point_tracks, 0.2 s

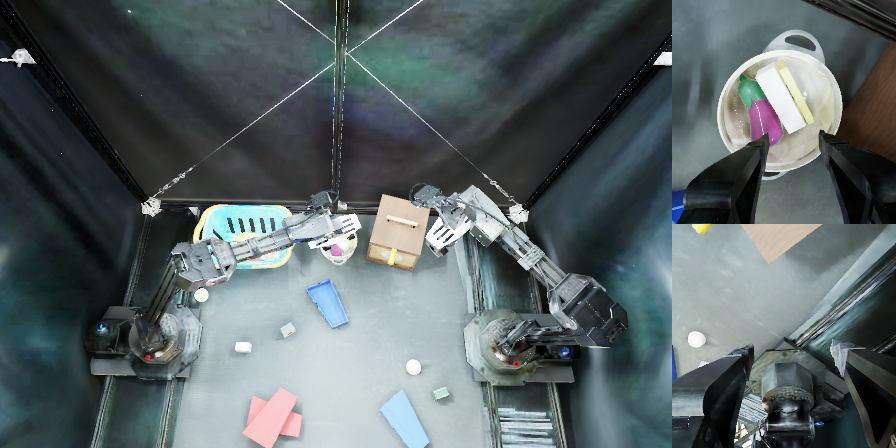R 277 52 1088, 1 46 89, 75 -59 30, 61. L 11 47 1271, 16 15 98, 91 -40 -9, 40. Camera 1252, 2 -43 -90
0: (457.8, 222.3, 0.982)
1: (435.2, 254.4, 1.076)
2: (456.9, 234.9, 1.101)
10: (332.9, 234.9, 1.154)
11: (349.1, 235.9, 1.269)
12: (330.6, 244.0, 1.274)

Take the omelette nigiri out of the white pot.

0: (457.9, 222.3, 0.982)
1: (435.2, 254.5, 1.076)
2: (457.0, 234.8, 1.101)
10: (329.0, 232.3, 1.152)
11: (344.8, 231.3, 1.268)
12: (327.5, 241.8, 1.272)
